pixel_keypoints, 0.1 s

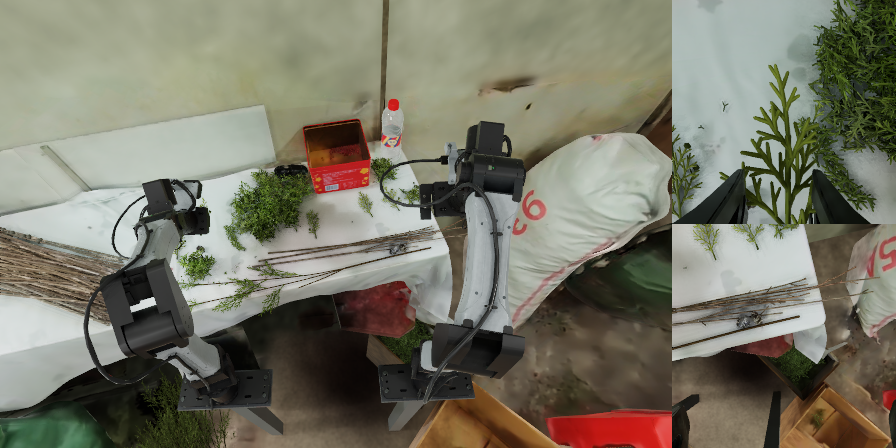R 232 -35 781, 0 13 99, 100 -3 0, 98. L -358 -15 1001, 3 -11 99, 100 -1 -3, 34. Camera 938, -3 -57 -82

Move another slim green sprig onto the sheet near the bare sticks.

R632456500 L330506504355500504348500503
